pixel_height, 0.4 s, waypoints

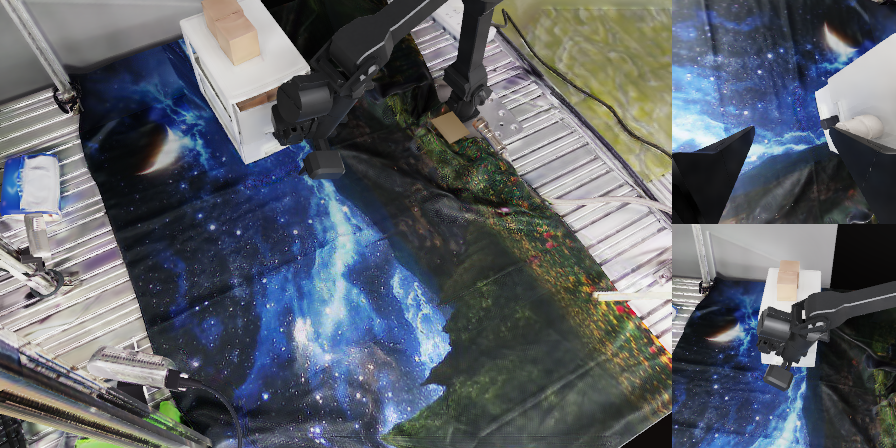R -51 743 528, -43 90 -1, -29 -13 95, 86. Camera 895, 2 89 45, 100 -3 0

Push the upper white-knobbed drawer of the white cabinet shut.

R295146151501500500500
